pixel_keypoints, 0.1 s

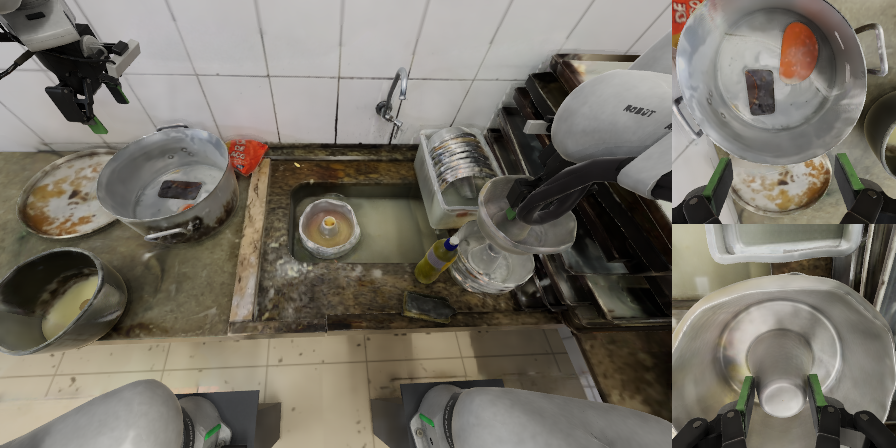R 383 -23 557, -4 52 85, 100 -2 6, 51. L -457 -219 566, -5 51 86, -5 85 -52, 90. Camera 864, 5 -51 -86

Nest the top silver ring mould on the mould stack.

R728443546677498539695497536 L235253500266372497293316503
